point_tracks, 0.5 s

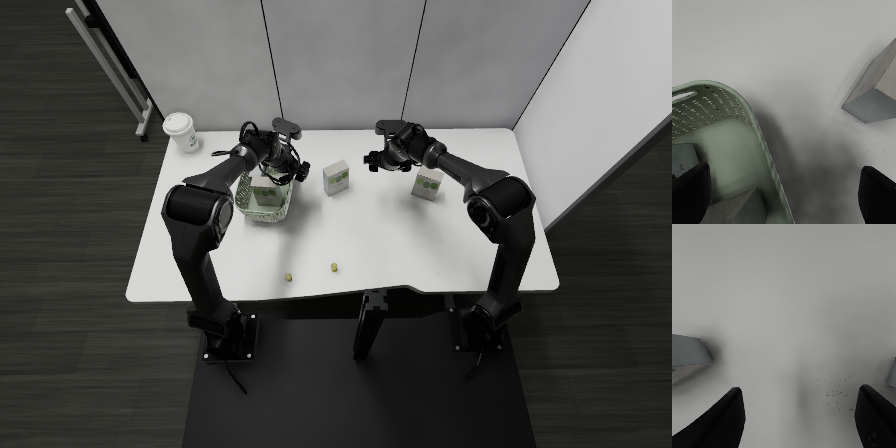R 143 -165 994, -2 5 100, 100 0 2, 60. L -124 -155 989, 19 10 98, 89 42 -21, 82. Camera 934, -1 -48 -88
0: (394.6, 154.9, 0.874)
1: (372.7, 165.5, 0.993)
2: (401.1, 165.5, 0.994)
10: (276.8, 156.4, 0.872)
11: (307.5, 175.6, 0.979)
12: (276.4, 161.7, 1.000)

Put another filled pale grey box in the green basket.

0: (424.3, 153.2, 0.862)
1: (399.9, 163.3, 0.987)
2: (436.9, 171.6, 0.973)
10: (299.2, 148.2, 0.885)
11: (325.9, 174.9, 0.983)
12: (303.3, 156.7, 1.014)
